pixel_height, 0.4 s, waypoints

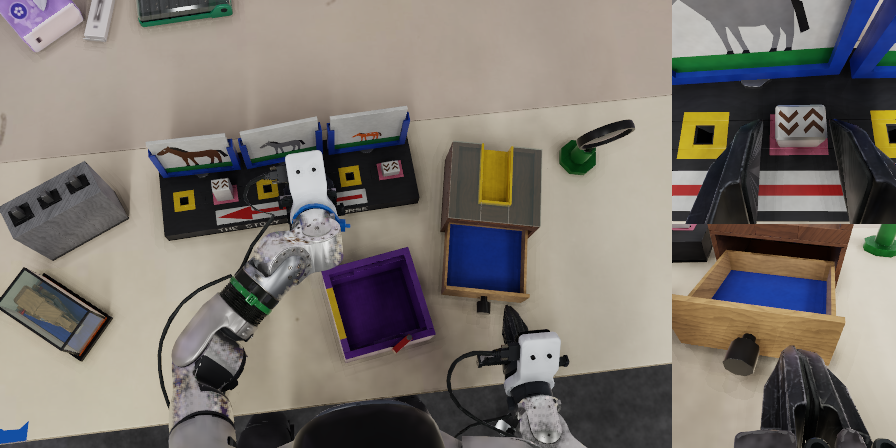R 238 919 139, -8 34 94, 100 0 9, 0. L -42 910 328, -12 66 74, 99 1 16, 37. Camera 958, 0 96 28, 100 0 0

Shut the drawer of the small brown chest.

R511297039500499500500 L306175074502500500501
